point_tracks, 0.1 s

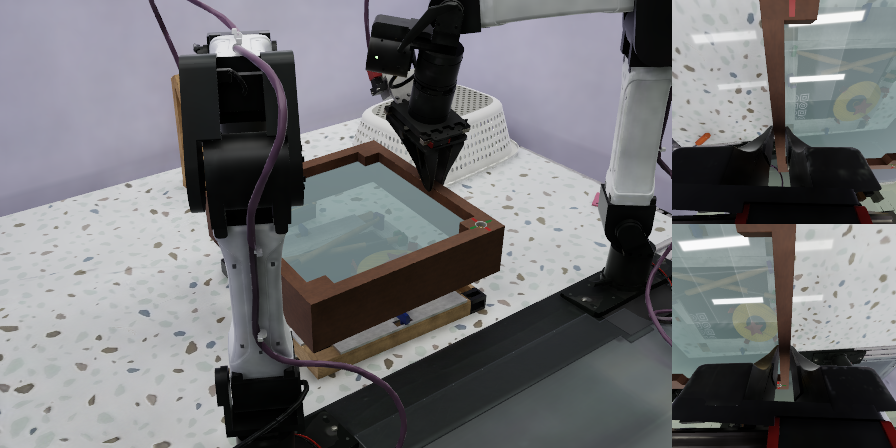R 137 -68 1093, -10 73 68, 85 -30 44, 18. L -100 17 974, -8 72 69, 85 -32 43, 18. Camera 654, 0 -86 -51
0: (448.1, 107.3, 1.011)
1: (421.1, 180.3, 1.084)
2: (442.0, 173.2, 1.101)
10: (259.0, 164.6, 0.891)
11: (271.4, 232.2, 0.982)
12: (245.0, 241.9, 0.965)

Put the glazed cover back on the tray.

0: (446.7, 113.5, 1.015)
1: (424.2, 183.2, 1.094)
2: (435.2, 179.4, 1.103)
10: (259.1, 169.8, 0.895)
11: (264.3, 238.0, 0.983)
12: (250.5, 243.0, 0.975)
